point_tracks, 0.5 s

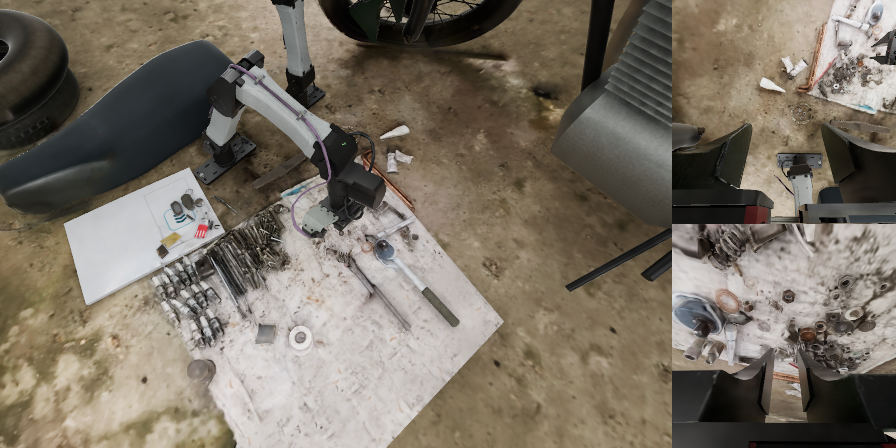R 41 -28 816, 6 54 84, -75 -54 39, 28. L 114 -441 685, 48 70 53, -67 69 -29, 87. Camera 772, 0 -45 -89
0: (350.6, 184.1, 0.715)
1: (358.4, 218.2, 0.807)
2: (344.5, 208.7, 0.826)
10: (363.9, -36.4, 0.621)
11: (372.2, 37.7, 0.669)
12: (401.9, 13.7, 0.700)

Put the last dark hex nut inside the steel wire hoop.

0: (341.4, 208.6, 0.723)
1: (344.8, 238.8, 0.819)
2: (333.4, 226.2, 0.836)
10: (364.0, -36.5, 0.621)
11: (372.2, 37.7, 0.669)
12: (401.9, 13.7, 0.700)
